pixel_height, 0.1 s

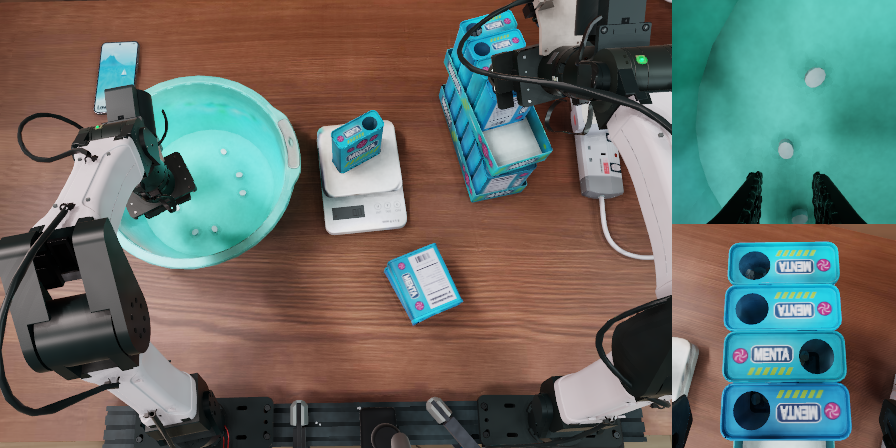R 241 663 427, -17 80 57, 96 1 28, 88. L -280 855 313, -5 99 9, 89 0 46, 23. Camera 903, -2 95 30, 100 2 0

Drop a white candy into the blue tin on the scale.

R525068240500500500501 L172201039501500500499
